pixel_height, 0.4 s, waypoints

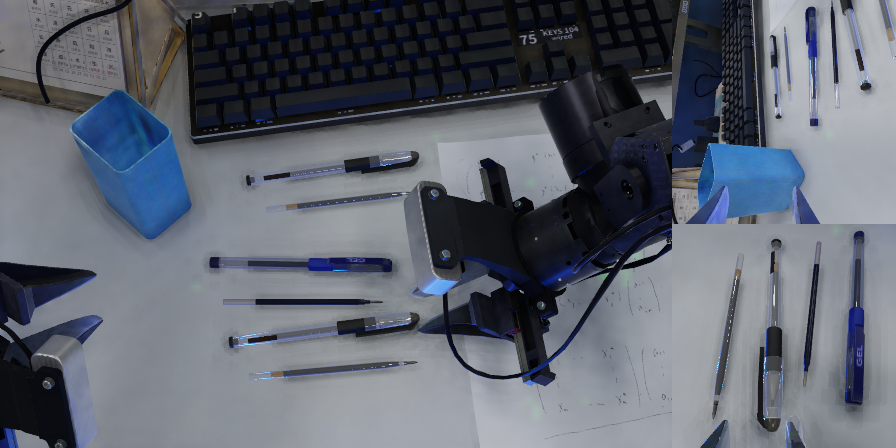R 34 681 340, -75 66 -7, -10 -1 99, 27. L -209 605 312, 65 41 64, -2 85 -53, 31. Camera 715, -5 85 52, 100 6 0

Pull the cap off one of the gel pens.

R404317017499498502499 L082302112500502500499
